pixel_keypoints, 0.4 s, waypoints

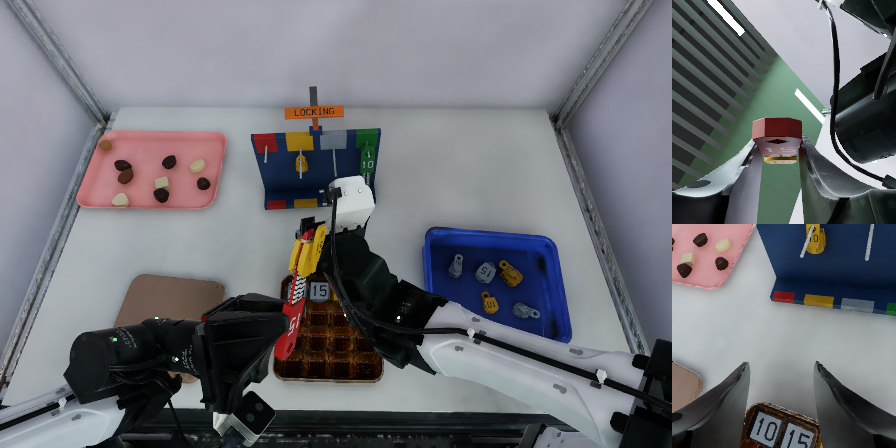R -32 10 625, -37 -64 67, 93 -17 34, 42. L -48 98 383, 92 -4 -39, 37 -20 91, 26. Camera 737, 0 -49 -87

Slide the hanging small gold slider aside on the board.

R476555613452472602484468581 L356639500456643471447656532
